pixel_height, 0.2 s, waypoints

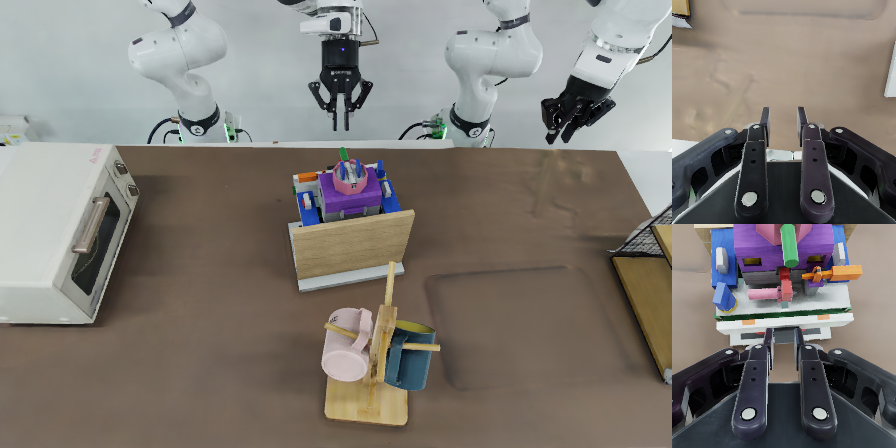R 23 599 687, 3 83 -56, -99 -5 -12, 21. L 456 568 628, 0 100 0, -99 0 -12, 28. Camera 884, 2 81 58, 100 -2 0

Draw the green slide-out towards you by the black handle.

R332134235481492493541 L559136316500500500499
